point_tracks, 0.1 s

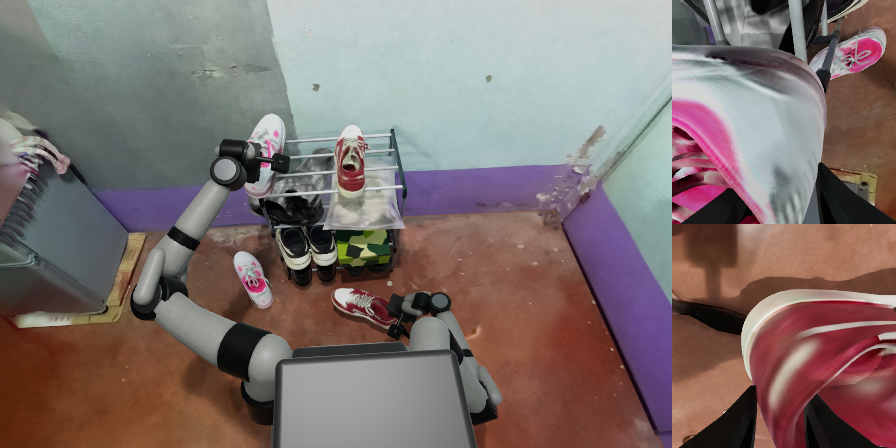R 213 323 1316, -16 47 87, -89 -44 8, 24. L -228 -131 997, -4 28 96, -7 96 -28, 32. Camera 1448, -2 -54 -84
0: (406.7, 305.3, 1.212)
1: (401.4, 317.5, 1.314)
2: (390.1, 311.7, 1.318)
10: (242.8, 154.9, 0.882)
11: (250.4, 184.2, 0.989)
12: (253.0, 166.7, 1.004)

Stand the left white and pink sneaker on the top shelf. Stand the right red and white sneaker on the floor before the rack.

0: (399.0, 305.8, 1.232)
1: (394.9, 317.7, 1.334)
2: (385.4, 312.9, 1.339)
10: (251.9, 145.4, 0.871)
11: (258.1, 176.9, 0.976)
12: (259.4, 161.5, 0.991)
